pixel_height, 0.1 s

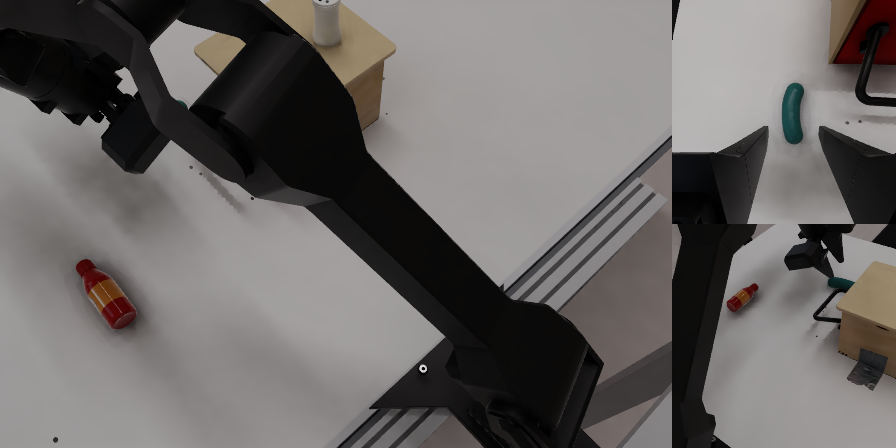R -224 499 406, 21 90 39, 73 12 -67, 46. Camera 556, -1 88 47, 100 1 0

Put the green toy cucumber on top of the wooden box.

R141119035500499500501
